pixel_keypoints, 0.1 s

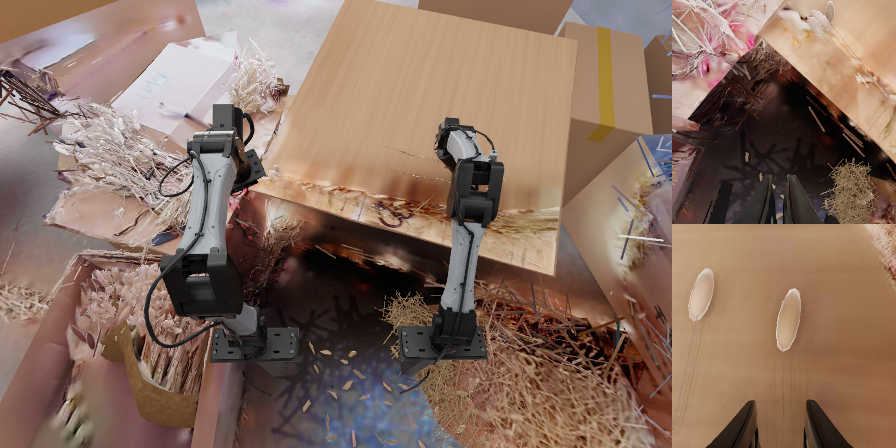R 424 -122 1137, 66 41 63, -22 90 -37, 25. L -212 -104 890, -3 12 99, 91 -42 7, 8. Camera 1455, 1 -47 -88

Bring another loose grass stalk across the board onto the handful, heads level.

R621416508639440504638455505 L399415500418431500405440500
